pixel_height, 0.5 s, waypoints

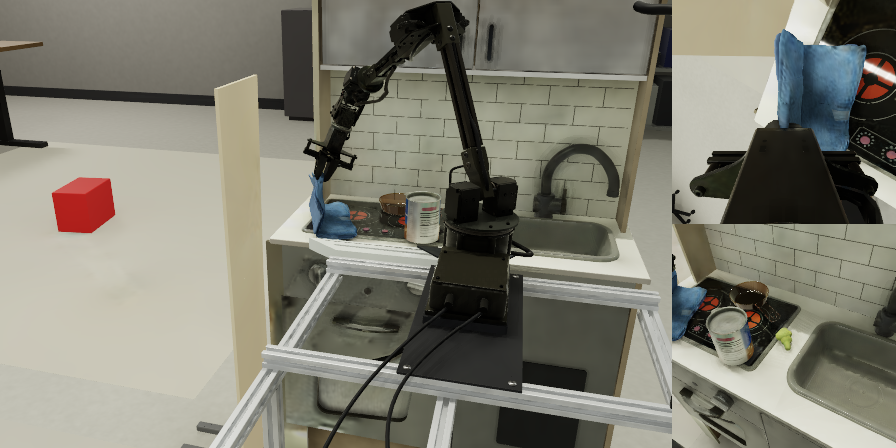R -27 344 1133, -38 92 -3, 91 38 12, 9. Camera 451, 0 37 93, 100 0 0

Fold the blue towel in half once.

R349186084494503541498
